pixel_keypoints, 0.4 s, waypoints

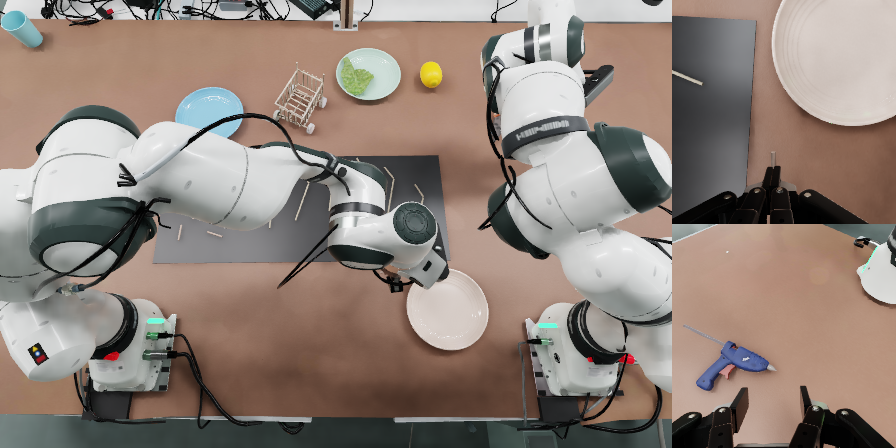R 561 -206 992, 40 71 57, -72 63 -28, 54. L 125 111 953, 2 32 95, 12 94 -32, 3. Camera 1017, 0 -36 -93

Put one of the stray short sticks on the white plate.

R766281575771348548747355563 L631603472616618478615607475
